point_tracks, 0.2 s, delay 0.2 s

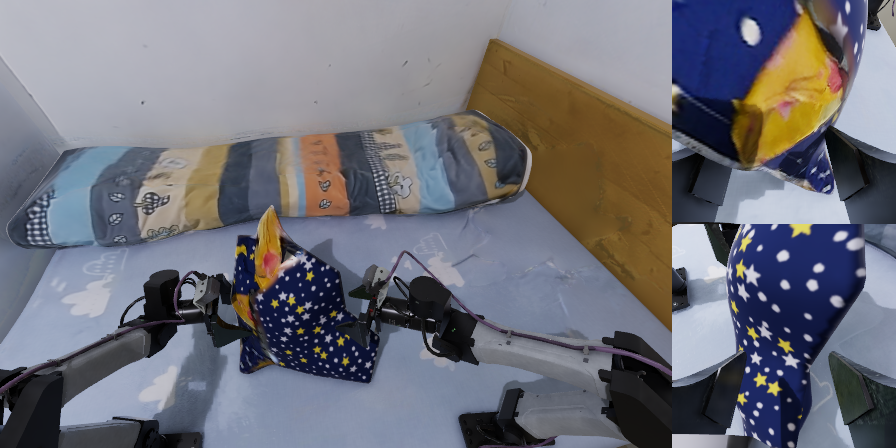R 26 200 669, -93 -10 35, 33 -65 68, 87. L -222 230 724, 97 -2 23, 19 64 -74, 87. Camera 812, 0 -68 -73
0: (399.0, 321.2, 0.627)
1: (339.8, 330.6, 0.633)
2: (353.7, 291.2, 0.706)
10: (196.2, 319.8, 0.696)
11: (247.1, 334.7, 0.684)
12: (248.5, 297.3, 0.763)

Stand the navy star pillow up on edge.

0: (402.6, 327.6, 0.622)
1: (343.0, 334.0, 0.638)
2: (358.9, 293.2, 0.702)
10: (192.6, 326.0, 0.700)
11: (244.8, 339.4, 0.701)
12: (243.6, 300.3, 0.771)
